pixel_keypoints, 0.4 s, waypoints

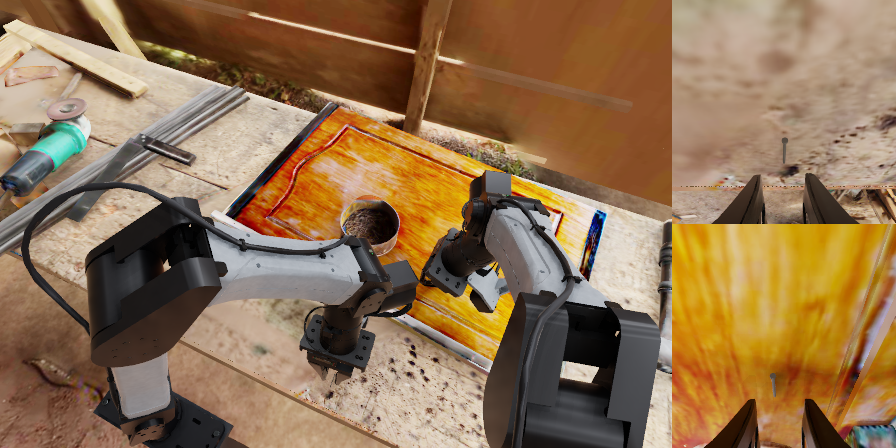R 169 93 709, -29 39 87, -52 70 -49, 24. L -6 243 636, -11 81 58, 94 27 -19, 20. Camera 691, 0 -57 -82

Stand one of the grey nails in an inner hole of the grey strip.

R631544500597565498589588502 L506652505507729507487717506
